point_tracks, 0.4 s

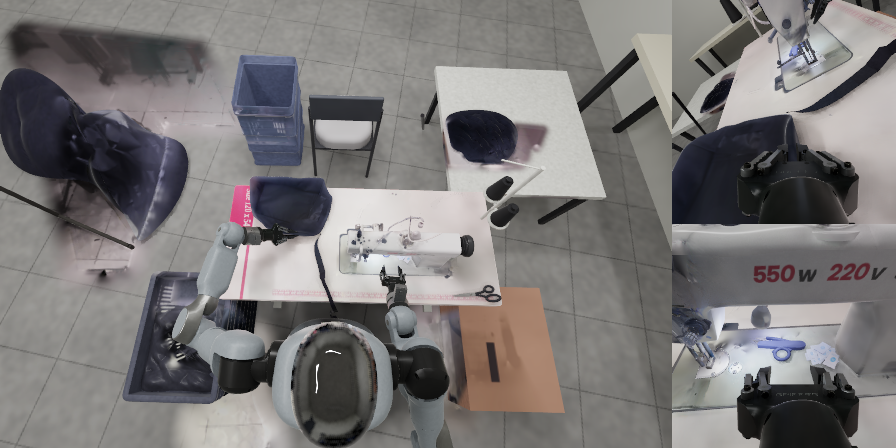R 231 177 1309, 5 -51 86, 100 9 0, 57. L -169 44 1373, 80 -1 60, -10 98 15, 13. Camera 1337, 2 -35 -94
0: (394.1, 285.7, 1.206)
1: (381.9, 265.4, 1.309)
2: (400.2, 267.1, 1.309)
10: (272.4, 234.8, 1.301)
11: (297.3, 237.5, 1.375)
12: (297.9, 230.3, 1.370)

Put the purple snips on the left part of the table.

0: (389.3, 283.7, 1.217)
1: (378.2, 264.5, 1.323)
2: (395.6, 266.5, 1.322)
10: (272.4, 234.8, 1.301)
11: (297.3, 236.1, 1.375)
12: (297.7, 231.7, 1.372)
